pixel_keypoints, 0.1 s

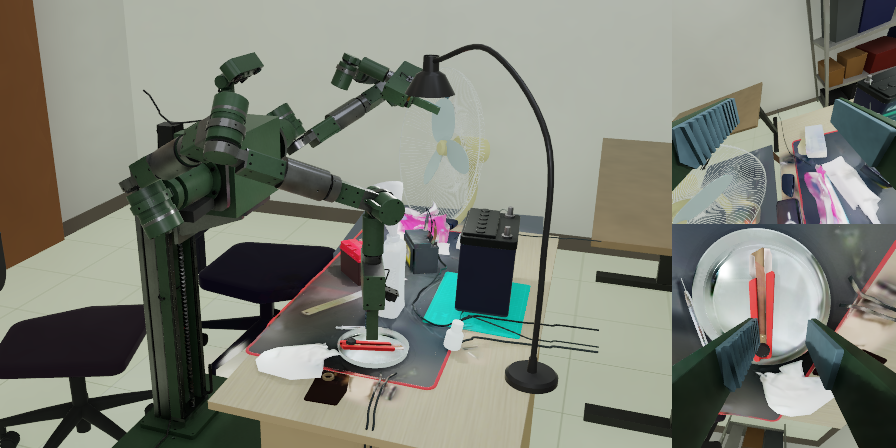R 74 218 1559, 0 94 34, 0 34 -94, 42. L 292 -343 2087, 88 45 -15, -42 59 -69, 86. Camera 802, 0 -94 -34

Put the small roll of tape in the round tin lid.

R534565467531636470536658465
